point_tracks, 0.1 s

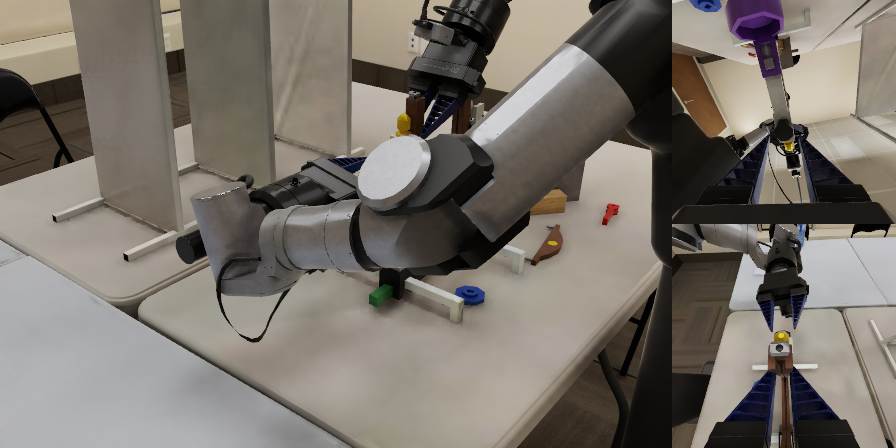R 117 -133 1090, -48 85 -21, -76 -29 58, 20. L 61 -77 1047, 64 -31 71, -75 -45 48, 45. Camera 640, 0 -89 -45
0: (452.7, 66.9, 1.115)
1: (427.2, 136.1, 1.079)
2: (404.7, 130.0, 1.102)
10: (324.6, 193.1, 0.962)
11: (362.0, 160.1, 1.062)
12: (397.9, 179.0, 1.031)

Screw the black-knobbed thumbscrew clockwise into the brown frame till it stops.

0: (452.7, 66.9, 1.115)
1: (421.4, 134.5, 1.085)
2: (410.1, 131.4, 1.096)
10: (324.8, 193.1, 0.962)
11: (362.3, 160.8, 1.063)
12: (398.2, 179.7, 1.031)
